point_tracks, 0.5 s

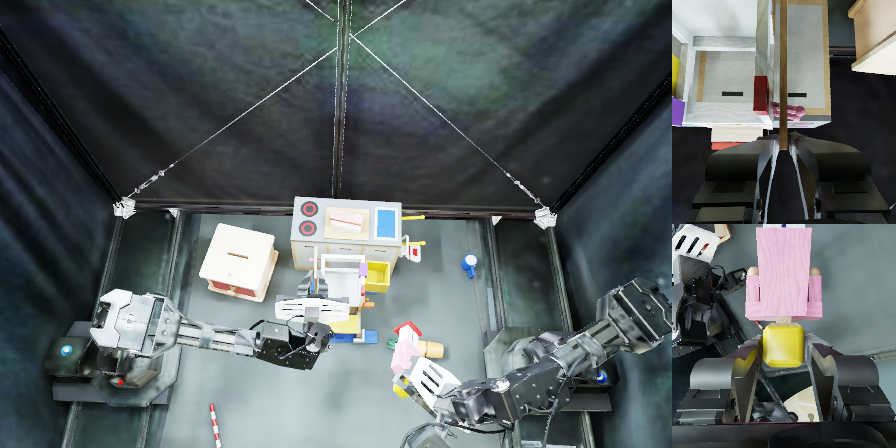R 120 286 863, -53 20 82, 67 69 27, 32. L -45 112 1079, 1 -55 84, -100 -2 -1, 6. Camera 1245, 2 -44 -90
0: (454.0, 392.3, 0.764)
1: (394.9, 377.4, 0.856)
2: (413.5, 395.1, 0.870)
10: (312.9, 312.9, 0.978)
11: (309.5, 274.6, 1.079)
12: (321.2, 274.8, 1.079)

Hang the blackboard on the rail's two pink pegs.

0: (454.1, 392.3, 0.764)
1: (400.7, 382.9, 0.860)
2: (407.9, 389.7, 0.866)
10: (316.9, 312.3, 0.980)
11: (309.8, 273.9, 1.080)
12: (328.9, 274.6, 1.080)
